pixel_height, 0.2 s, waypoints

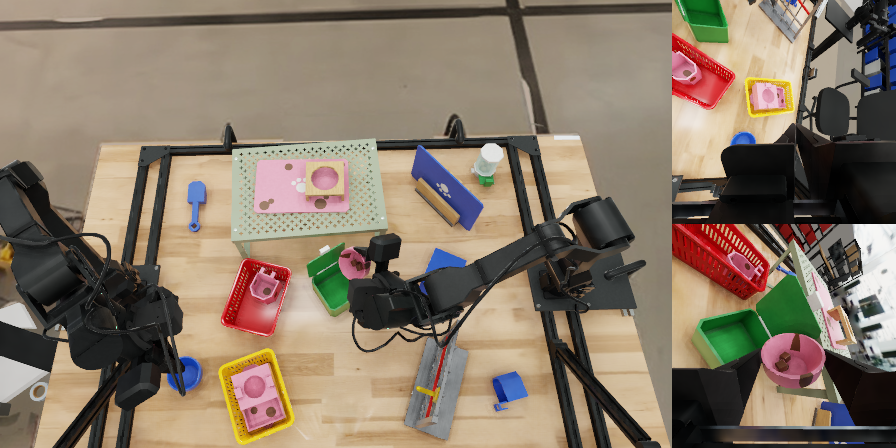R 28 898 329, -59 50 64, 13 -72 68, 68. L -263 773 114, 50 80 -32, 22 -47 -85, 0. Camera 1020, -1 90 43, 100 2 0

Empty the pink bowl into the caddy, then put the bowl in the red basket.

R354268115512497484459 L177368247500500500500
